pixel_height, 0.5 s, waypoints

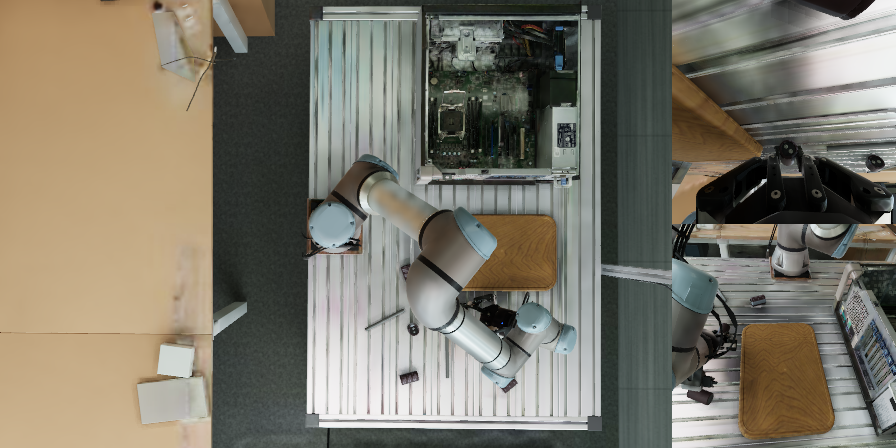R 310 1985 -200, -75 64 17, -23 0 -97, 29. Camera 2010, -2 100 2, 100 2 0

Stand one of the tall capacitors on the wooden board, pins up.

R474305066478514464471
